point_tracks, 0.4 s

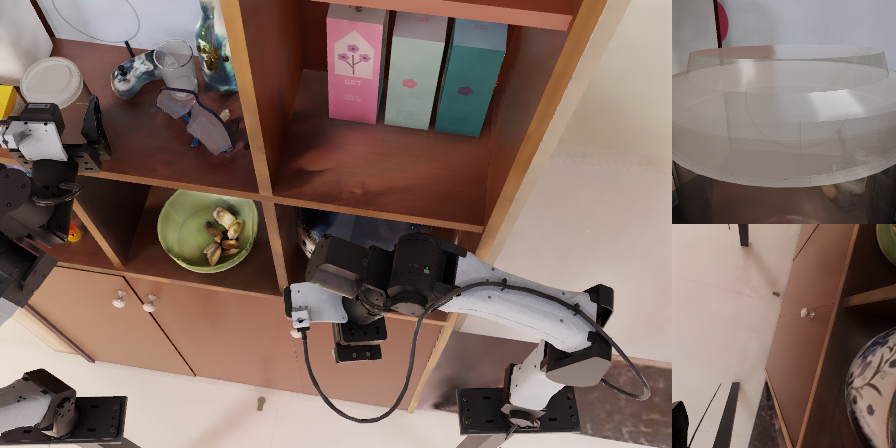R -1 135 973, -39 35 86, -14 -94 32, 97. L -374 -164 934, 0 -94 34, 100 0 0, 75. Camera 1215, 0 -45 -89
0: (371.0, 297.1, 0.870)
1: (340.6, 359.0, 0.954)
2: (329.6, 279.0, 0.991)
10: (52.7, 185.1, 0.894)
11: (99.8, 105.1, 0.934)
12: (30.6, 104.9, 0.934)

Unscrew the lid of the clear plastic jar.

0: (371.0, 297.1, 0.870)
1: (340.7, 359.3, 0.954)
2: (329.5, 278.8, 0.992)
10: (61.7, 188.6, 0.916)
11: (95.1, 112.6, 0.962)
12: (56.4, 111.9, 0.961)
